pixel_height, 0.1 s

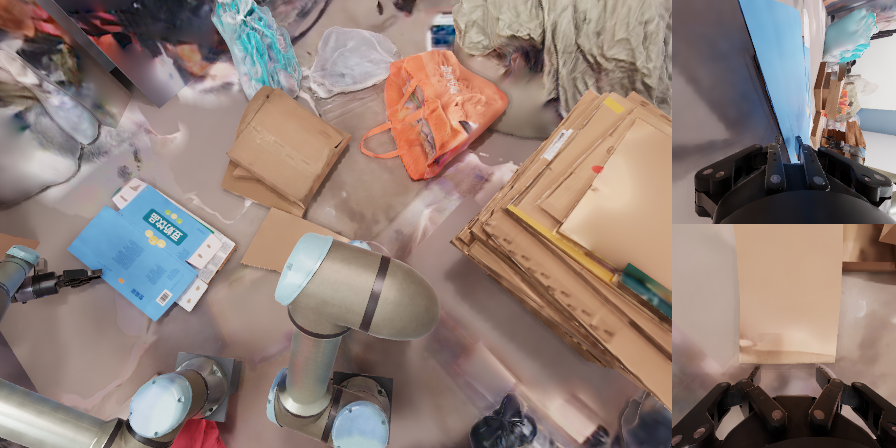R -38 1200 152, -12 99 5, 35 -1 94, 87. L -883 1186 127, 83 48 28, 44 -88 19, 26. Camera 1255, -6 97 24, 100 6 0

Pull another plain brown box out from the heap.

R353269045500499501501 L090274101496497504501
